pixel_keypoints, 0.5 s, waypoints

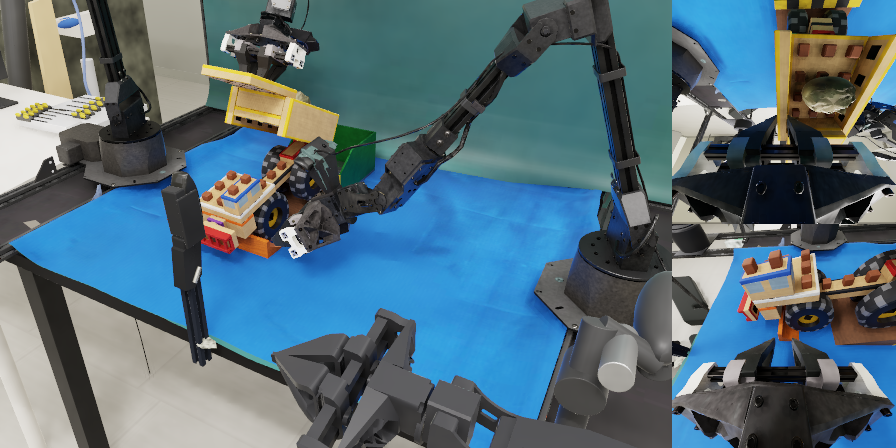R -86 17 948, -77 25 59, 46 -42 78, 24. L -148 -230 1023, -25 97 5, 87 25 -43, 15. Camera 546, 0 -86 -51

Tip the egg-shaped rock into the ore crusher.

R504487500439525498455506502 L446205529427295510418291503
